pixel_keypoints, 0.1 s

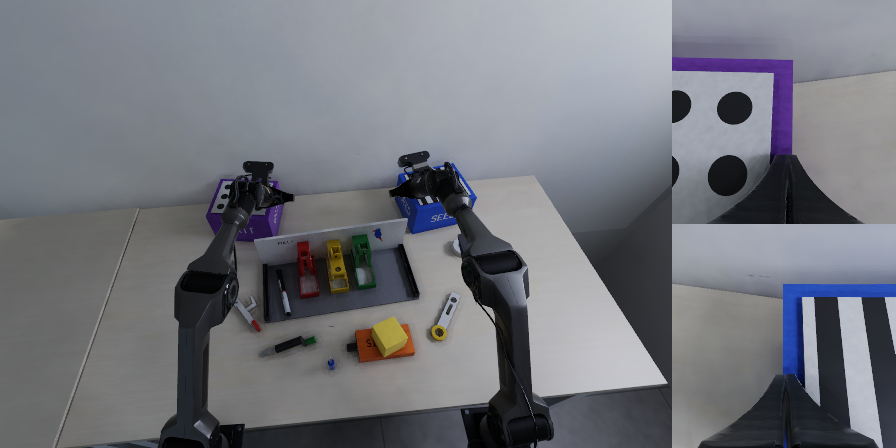R 218 -104 1016, -13 -2 99, 97 -21 13, 0. L -192 -79 1012, 7 -3 100, 100 4 -7, 0. Camera 874, -3 -62 -79

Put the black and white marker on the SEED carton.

R590444507572451506578449506 L422459506437462505431461505
